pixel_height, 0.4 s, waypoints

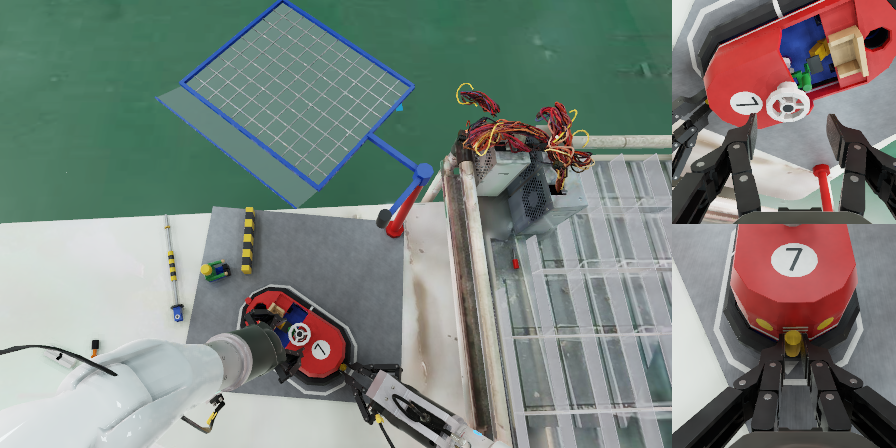R 53 867 7, -66 61 44, 56 1 83, 13. L -54 771 63, 27 94 21, -56 -2 83, 57. Camera 918, 4 94 34, 100 -4 0

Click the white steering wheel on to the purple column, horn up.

R346369051500500500487 L287334152507550498501
